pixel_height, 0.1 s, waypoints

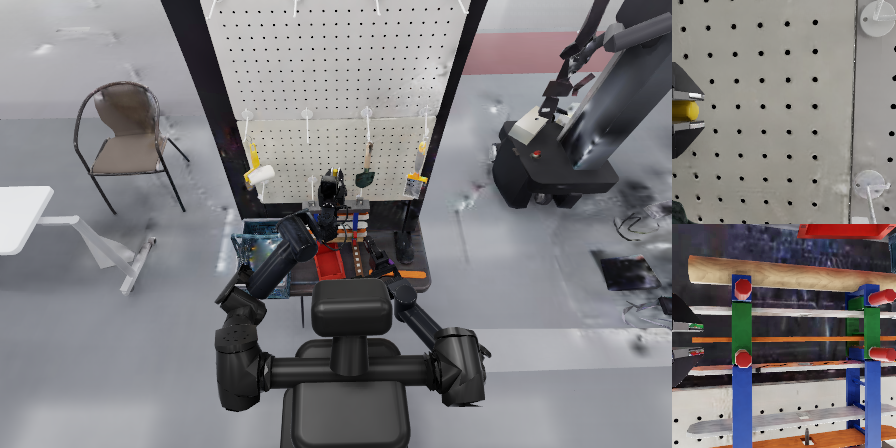R 112 1148 711, -37 0 93, 0 -100 0, 13. L -10 819 759, 11 2 99, 99 0 -11, 16. Camera 1342, -1 82 57, 100 1 0

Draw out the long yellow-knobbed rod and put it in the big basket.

R368241194500500500499 L335165559502500499484
